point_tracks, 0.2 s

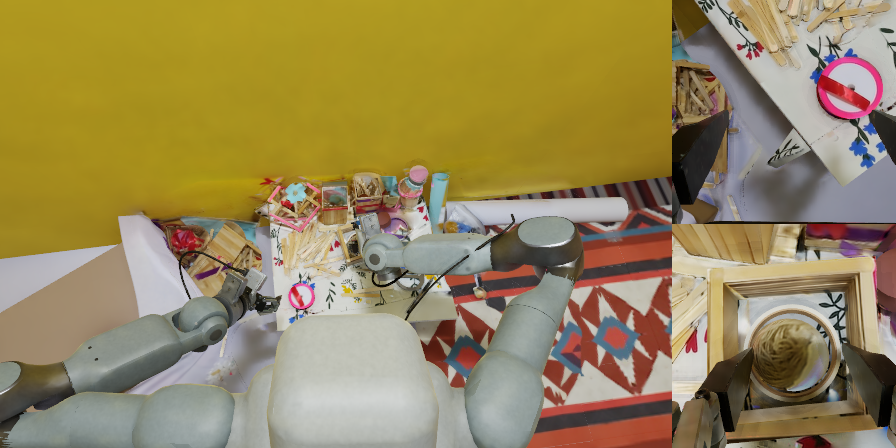R 77 49 1331, -11 -6 99, 96 -26 9, 61. L -181 169 1193, 29 -9 95, 86 47 -21, 88. Camera 1287, -2 -40 -92
0: (369.3, 245.1, 1.212)
1: (348.8, 244.4, 1.327)
2: (375.0, 237.1, 1.335)
10: (245.5, 299.4, 1.078)
11: (284.4, 298.2, 1.181)
12: (250.5, 277.9, 1.204)

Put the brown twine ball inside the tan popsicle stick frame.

0: (373.6, 245.8, 1.167)
1: (356.4, 243.6, 1.284)
2: (374.6, 238.9, 1.289)
10: (245.5, 299.4, 1.078)
11: (284.5, 298.3, 1.181)
12: (250.4, 277.8, 1.204)
